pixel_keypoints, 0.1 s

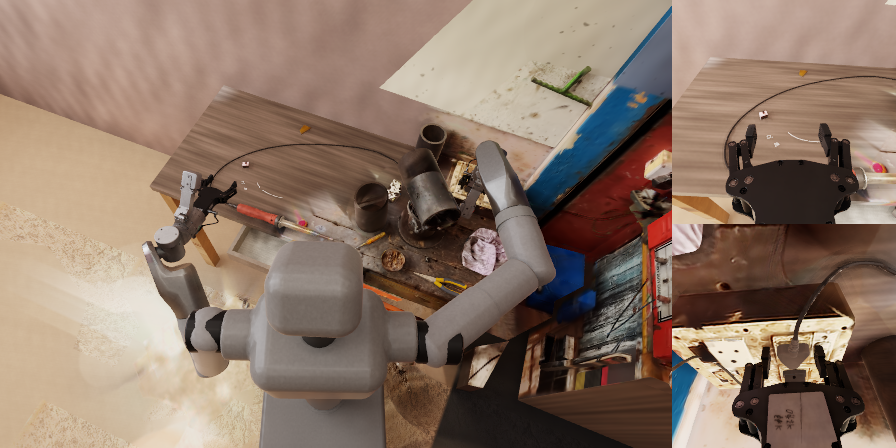R 447 -118 1329, 11 19 98, -91 -38 18, 50. L -336 -121 1181, 32 -69 65, 95 27 -17, 70. Camera 1197, 2 -46 -89

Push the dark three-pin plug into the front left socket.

R646426488649451489625437490
